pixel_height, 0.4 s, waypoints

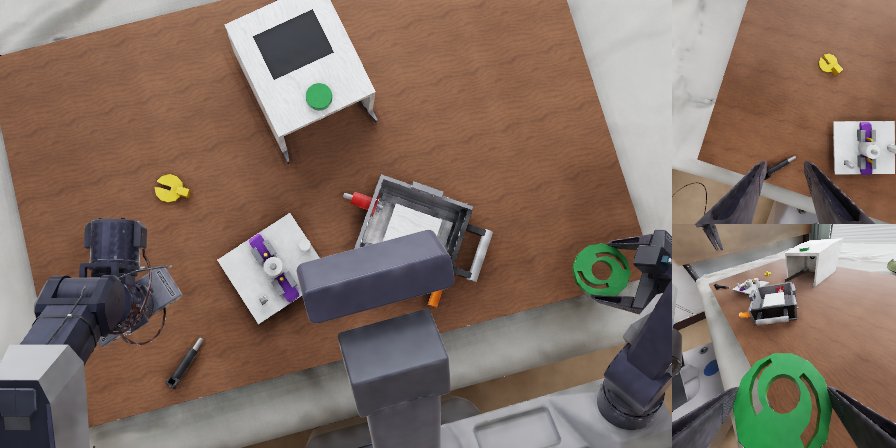R 398 1216 116, -63 76 14, 36 13 92, 80. L -261 1153 59, -1 100 2, 83 -1 55, 36. Camera 1342, 0 99 15, 100 0 0

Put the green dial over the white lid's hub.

R514298185495472491460 L146308189500500500501
